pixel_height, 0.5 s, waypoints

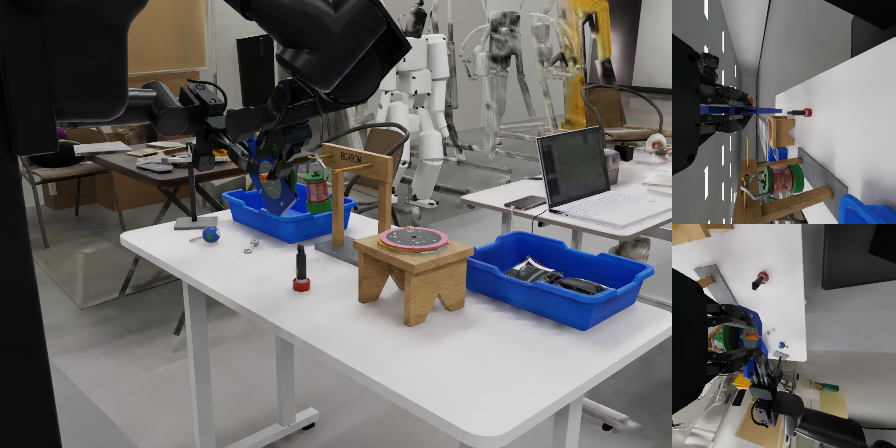R -134 279 1293, -33 66 68, -45 -74 49, 41. L -167 301 1388, 62 41 -67, 73 0 68, 12. Camera 540, 0 30 96, 100 1 0

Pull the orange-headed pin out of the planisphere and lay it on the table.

R265176235500499500499 L257166239500500500488
